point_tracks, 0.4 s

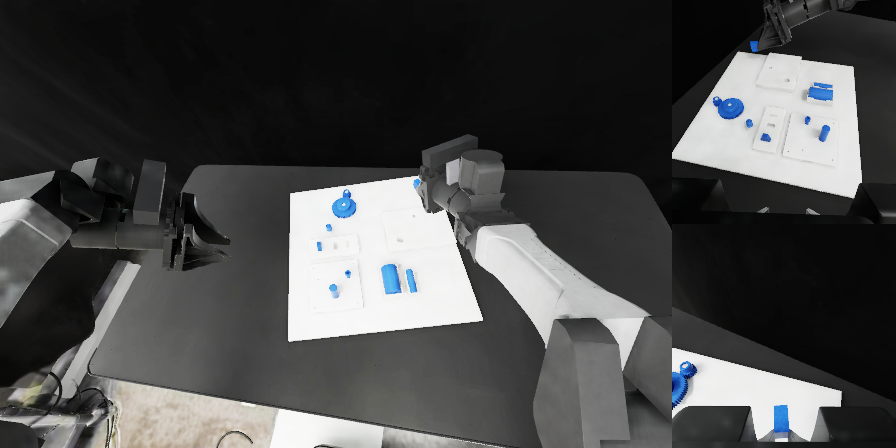R 195 -75 647, -28 -49 83, 93 -36 10, 9. L -200 46 505, 87 9 49, 24 78 -57, 31. Camera 598, -12 -54 -83
0: (454.8, 215.7, 0.548)
1: (416.0, 193.4, 0.646)
2: (427.5, 189.0, 0.649)
10: (142.1, 247.0, 0.446)
11: (223.5, 262.7, 0.490)
12: (223.1, 238.4, 0.519)

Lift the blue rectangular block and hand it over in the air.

0: (453.6, 227.6, 0.512)
1: (401.1, 212.3, 0.601)
2: (407.4, 206.8, 0.607)
10: (156.2, 241.8, 0.444)
11: (235.7, 262.2, 0.484)
12: (236.5, 237.0, 0.514)
